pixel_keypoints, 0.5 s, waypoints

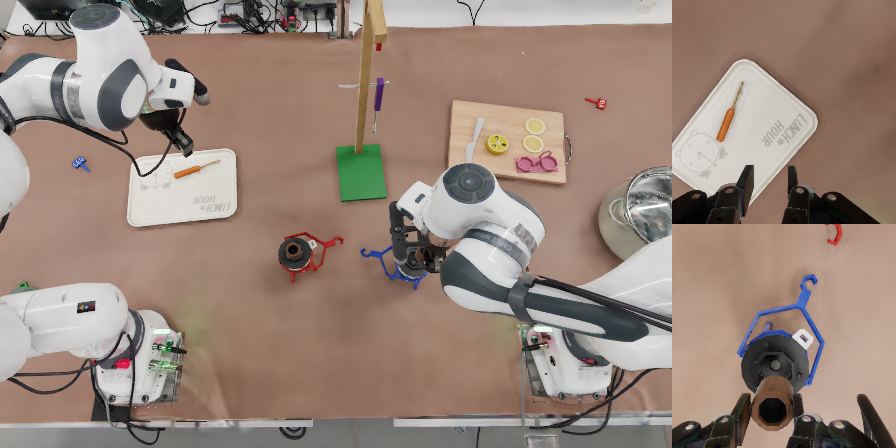R 201 61 893, 3 34 94, -6 -94 34, 36. L -348 -173 904, 1 35 94, 72 65 -25, 28. Camera 1045, -1 -36 -93

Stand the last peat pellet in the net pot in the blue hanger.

R593516504583548510581536496 L325338500355397499340376501
